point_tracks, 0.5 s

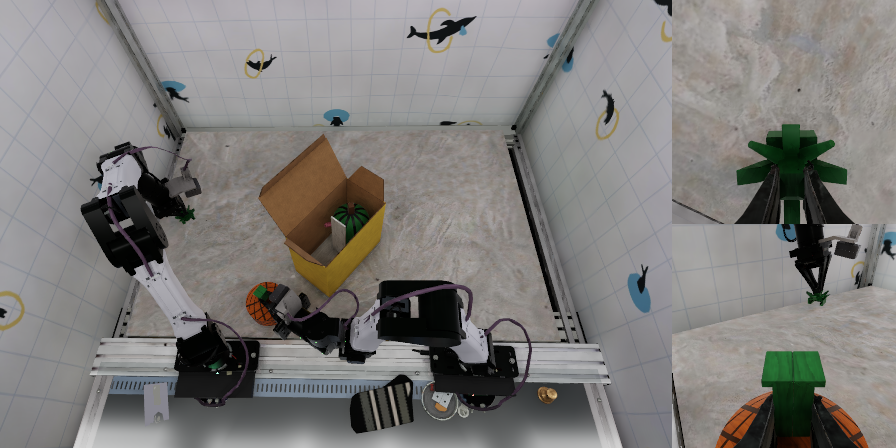R -163 173 865, -82 -43 38, 57 -72 40, 18. L -432 -37 1040, 26 38 89, 50 74 -46, 13. Camera 946, -3 -50 -87
0: (306.8, 325.7, 0.820)
1: (261.1, 304.6, 0.858)
2: (271.4, 291.7, 0.873)
10: (152.4, 191.2, 0.934)
11: (184.0, 215.0, 1.033)
12: (180.5, 206.6, 1.048)

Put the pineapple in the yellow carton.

0: (307.2, 325.6, 0.820)
1: (263.8, 301.6, 0.861)
2: (269.3, 294.7, 0.869)
10: (155.7, 195.5, 0.914)
11: (186.8, 217.3, 1.016)
12: (184.4, 212.1, 1.025)
